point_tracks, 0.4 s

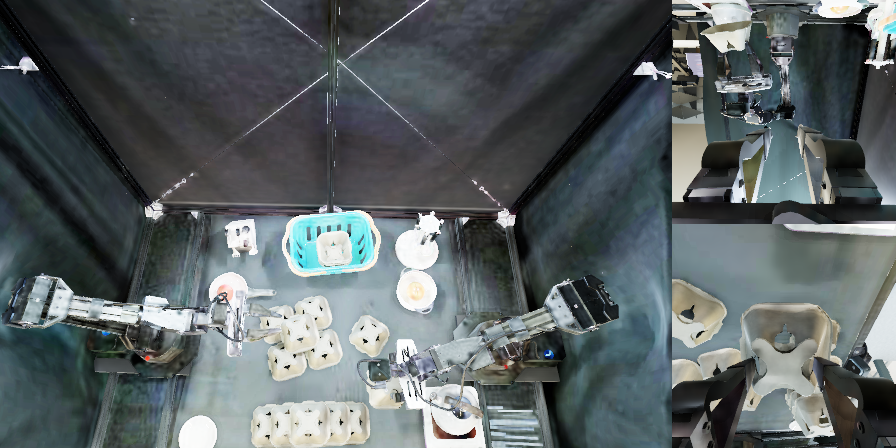R 138 390 1028, -35 51 78, 7 85 -52, 54. L -140 235 990, 100 1 1, 1 -89 45, 22. Camera 1254, 2 -44 -90
0: (416.6, 370.8, 0.934)
1: (389.9, 367.0, 1.048)
2: (394.3, 398.4, 1.009)
10: (226.2, 322.6, 0.989)
11: (277.6, 314.4, 1.000)
12: (276.3, 332.3, 0.981)

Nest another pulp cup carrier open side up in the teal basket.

0: (417.7, 341.0, 0.943)
1: (371.3, 342.8, 1.010)
2: (372.9, 360.2, 0.989)
10: (226.2, 322.7, 0.989)
11: (277.6, 314.5, 1.000)
12: (276.3, 332.4, 0.981)
